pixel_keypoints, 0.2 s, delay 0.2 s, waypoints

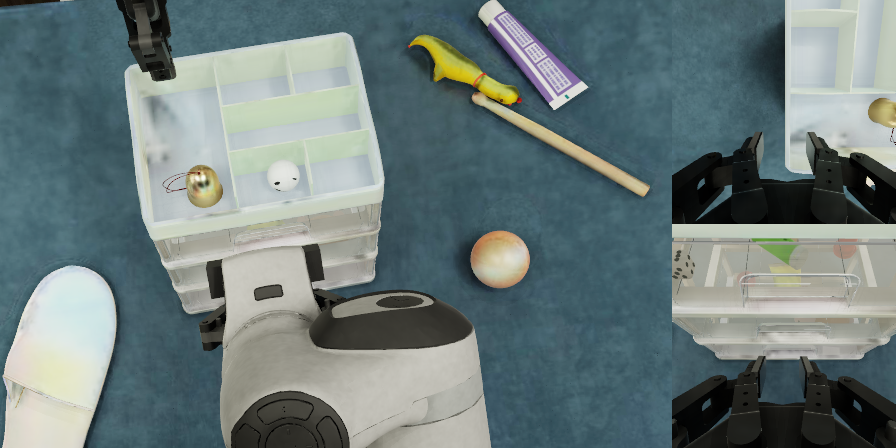R -63 76 819, -11 -17 98, 98 -16 8, 32. L -158 -160 745, 0 44 90, 18 88 -43, 39. Camera 858, 0 -44 -90

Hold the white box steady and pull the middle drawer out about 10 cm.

R442667505411618505462604504 L294112498327277497321193500
